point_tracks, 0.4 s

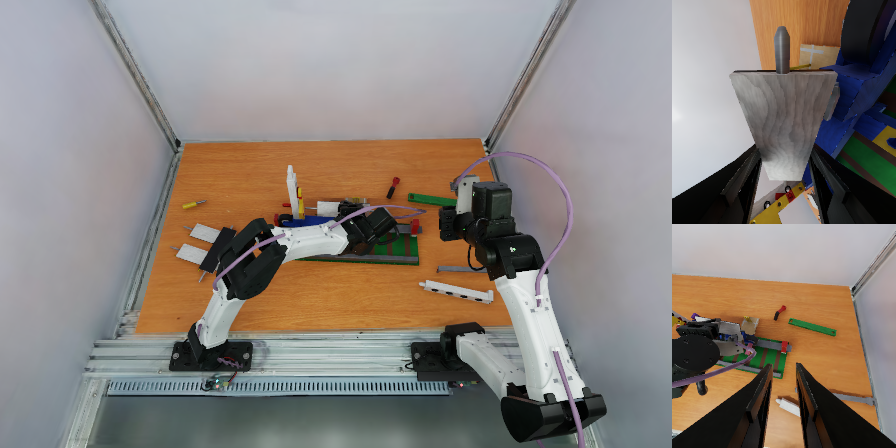R 258 -26 797, -11 -31 95, 99 -12 8, 23. L 25 -37 998, -20 -47 86, -6 88 47, 46. Camera 944, 0 -52 -85
0: (473.9, 229.3, 0.684)
1: (439.3, 213.6, 0.795)
2: (457.4, 211.5, 0.799)
10: (355.0, 231.4, 0.895)
11: (343.8, 221.1, 1.014)
12: (345.3, 200.6, 0.983)

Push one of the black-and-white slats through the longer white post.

0: (473.9, 229.2, 0.684)
1: (439.2, 213.6, 0.795)
2: (457.4, 211.4, 0.799)
10: (353.6, 233.3, 0.898)
11: (342.0, 221.1, 1.013)
12: (343.4, 204.1, 0.987)
